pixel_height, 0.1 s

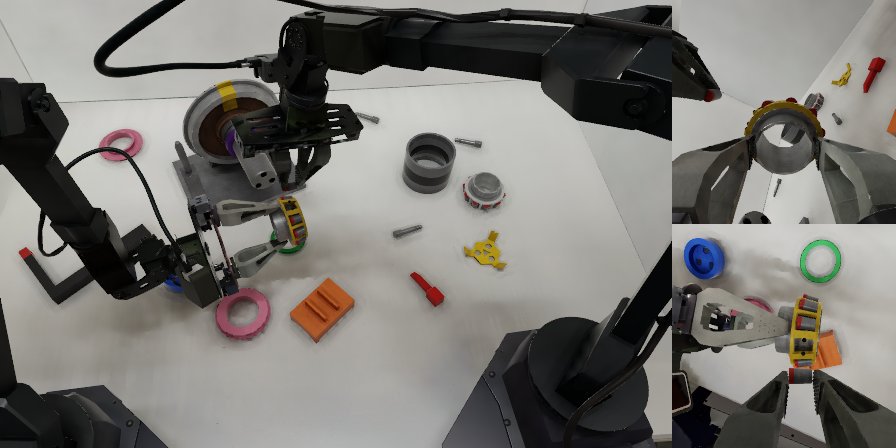R -62 485 400, -19 98 -8, 90 21 39, 15. L -94 575 388, 92 1 39, 18 87 -46, 50. Camera 715, -1 83 56, 100 1 0

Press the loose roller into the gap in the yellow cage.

R292182225499500501485 L275226141500500500457
